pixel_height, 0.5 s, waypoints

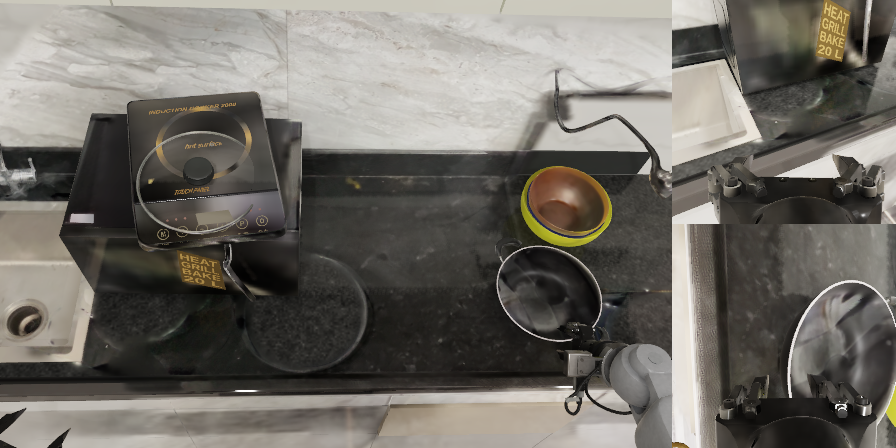R 521 1191 479, -4 85 53, -2 -53 85, 43. L -446 1133 288, 30 58 76, 93 1 -37, 88. Camera 1250, 4 85 53, 100 -5 0

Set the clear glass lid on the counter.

R563344070499500500502
